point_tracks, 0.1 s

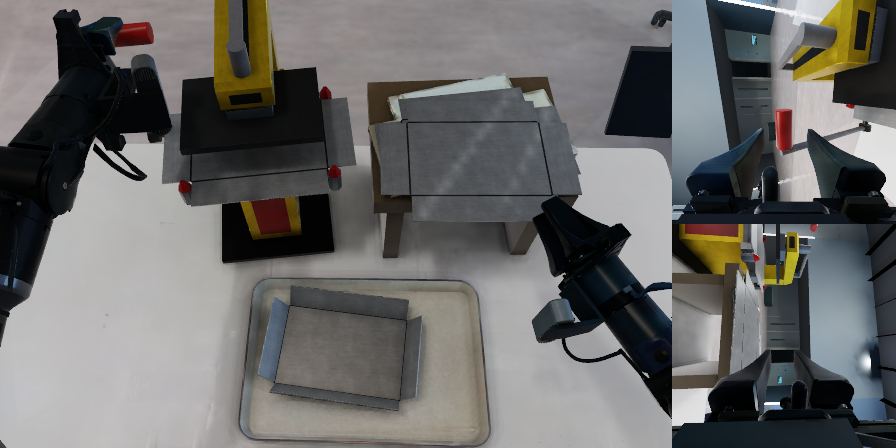R 251 -9 672, -48 -78 41, -2 -46 -89, 28. L -240 -190 632, 9 -72 69, 3 70 72, 54. Camera 878, -3 -49 -87
0: (620.0, 301.5, 0.622)
1: (544.1, 225.4, 0.693)
2: (557.0, 206.1, 0.651)
10: (74.4, 115.6, 0.549)
11: (128.2, 81.2, 0.659)
12: (107.8, 19.9, 0.606)

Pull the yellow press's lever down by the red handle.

0: (623.4, 305.6, 0.629)
1: (548.9, 231.2, 0.704)
2: (561.2, 211.2, 0.662)
10: (72.6, 114.2, 0.546)
11: (127.7, 80.8, 0.656)
12: (106.2, 18.1, 0.603)
